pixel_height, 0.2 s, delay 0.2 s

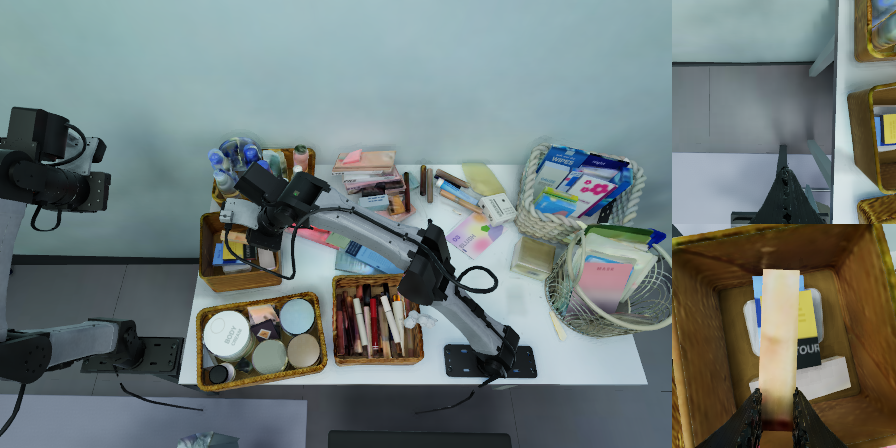R -168 811 384, -50 87 4, 8 0 100, 18. L -427 662 395, 0 92 39, 100 0 -1, 0. Camera 950, 1 89 46, 100 -2 0

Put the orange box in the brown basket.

R245253079499496498494 L103198287
